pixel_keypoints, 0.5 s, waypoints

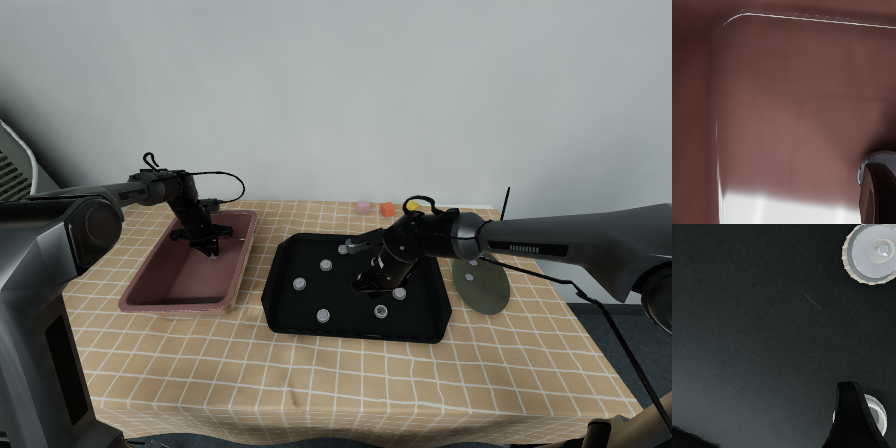R 94 144 542, -6 59 81, 92 -29 28, 35. L -336 72 664, -1 69 72, 99 -8 8, 13. Camera 534, 0 -73 -68

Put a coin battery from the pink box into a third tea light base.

R622530583591580564616574545 L359491496382538495372539496
